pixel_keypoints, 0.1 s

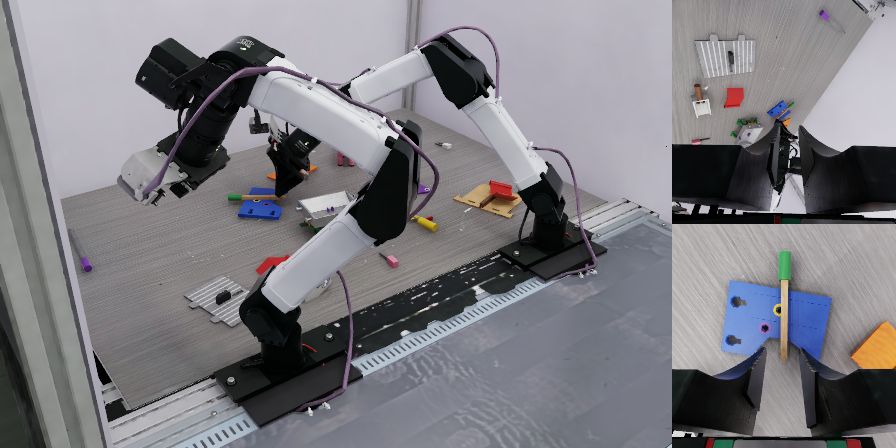R -125 -82 1535, -71 62 34, -2 -50 87, 35. L -217 -68 1049, -45 55 70, -73 -68 6, 22. Camera 745, 0 -86 -50

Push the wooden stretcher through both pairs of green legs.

R471395502431457501434438504 L382355500346419500364444500
